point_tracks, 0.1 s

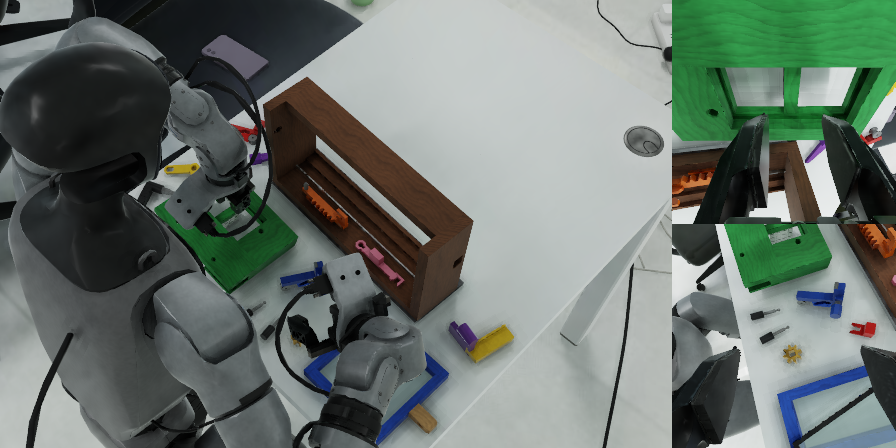R -17 109 1052, -47 -16 87, 87 -27 42, 80. L -150 -36 1199, -4 34 94, -69 -69 22, 35. Camera 1054, 0 -55 -84
0: (370.7, 337.7, 0.947)
1: (287.2, 323.5, 1.031)
2: (356.5, 298.5, 1.072)
10: (224.4, 164.2, 1.086)
11: (218.9, 185.7, 1.205)
12: (244.1, 211.6, 1.193)

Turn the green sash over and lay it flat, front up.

0: (370.7, 337.7, 0.947)
1: (287.1, 323.6, 1.030)
2: (356.4, 298.5, 1.072)
10: (223.5, 163.9, 1.087)
11: (217.4, 186.3, 1.205)
12: (242.7, 211.9, 1.193)
